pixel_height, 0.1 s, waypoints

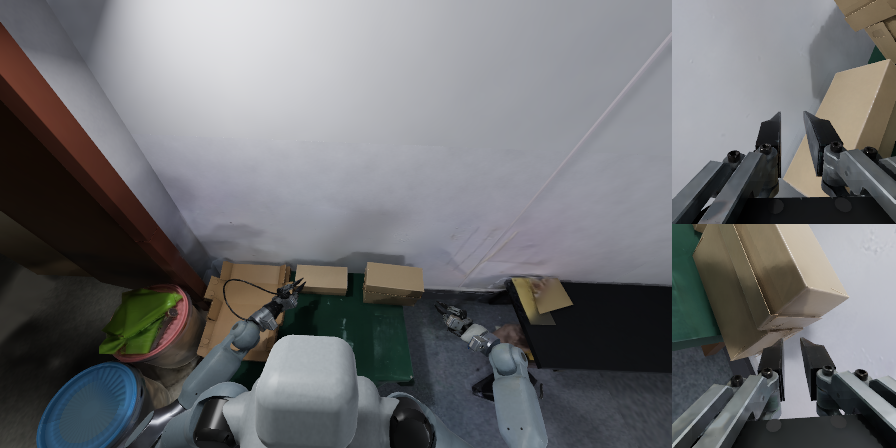R 437 1044 441, -46 39 80, 40 -71 58, 15. L -112 1017 522, 61 14 78, 47 73 -50, 19. Camera 1224, 2 77 63, 100 -2 0

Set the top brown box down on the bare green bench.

R434299162522483481499 L320280195523517518495
